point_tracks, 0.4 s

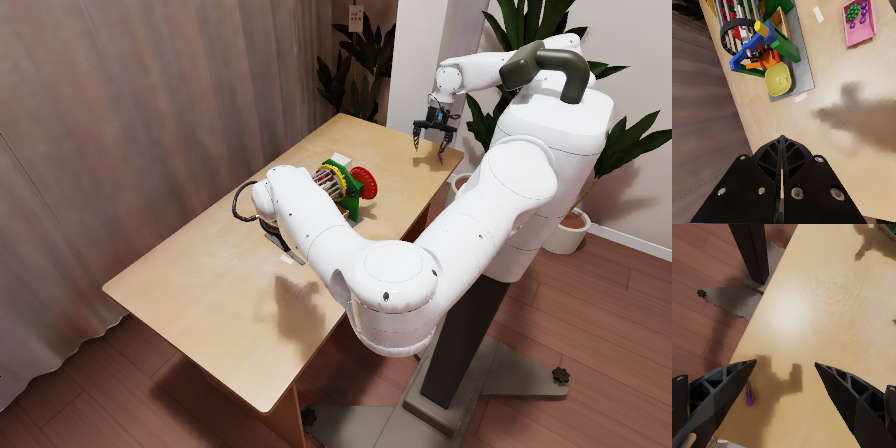R 331 -268 1388, -12 84 53, -98 -19 7, 75. L -156 14 924, -25 26 93, 42 90 -14, 0. Camera 856, 0 -72 -69
0: (436.8, 116.7, 1.324)
1: (441.2, 151.9, 1.384)
2: (415.0, 147.3, 1.391)
10: (276.1, 215.8, 0.812)
11: (272.7, 233.6, 0.923)
12: (269.4, 226.1, 0.926)

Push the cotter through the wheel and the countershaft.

0: (444.5, 116.3, 1.349)
1: (450.0, 147.8, 1.425)
2: (424.1, 145.7, 1.428)
10: (275.3, 216.3, 0.812)
11: (271.8, 233.9, 0.922)
12: (268.5, 226.4, 0.925)
